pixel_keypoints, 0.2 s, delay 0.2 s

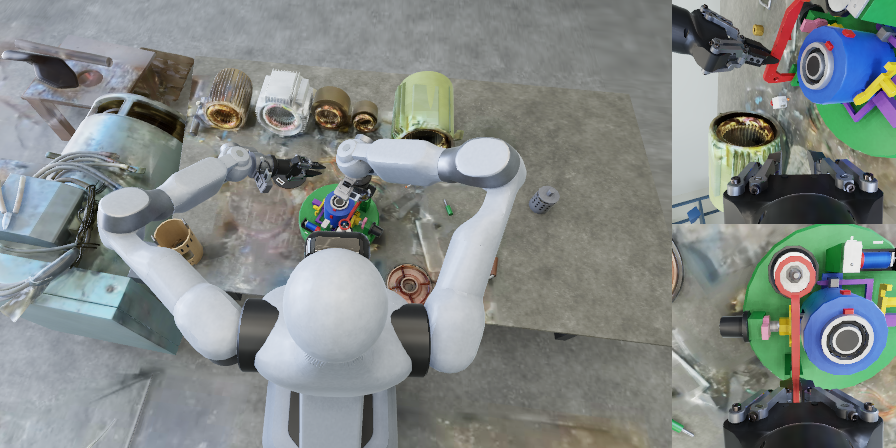R 84 -86 1315, 10 27 96, -86 -46 22, 8. L -49 -174 1326, 81 -1 59, -49 54 68, 29. Camera 1291, 1 -46 -89

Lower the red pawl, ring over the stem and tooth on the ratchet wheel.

R524443506528465506523461505 L453416500481428502490412497
